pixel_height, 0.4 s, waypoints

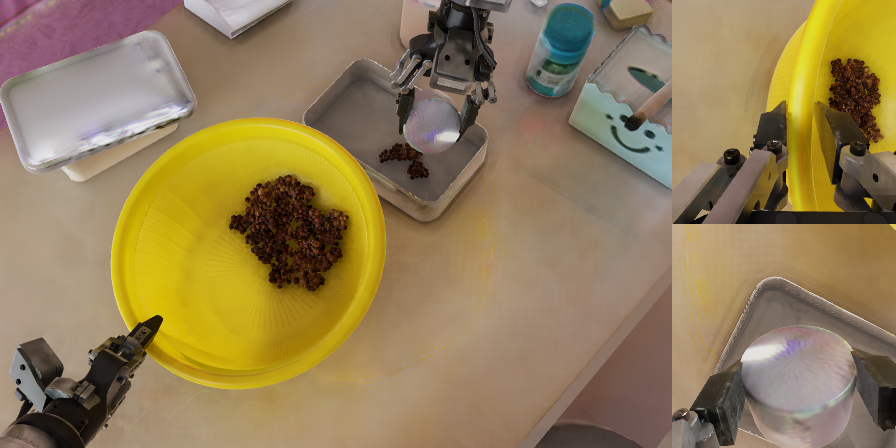R 109 755 523, -14 95 -28, -99 -12 9, 64. L -192 780 289, 29 55 78, 42 -81 42, 19. Camera 853, 0 88 47, 100 0 0

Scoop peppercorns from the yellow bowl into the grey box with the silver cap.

R422126127527478514459 L152339050519499481481
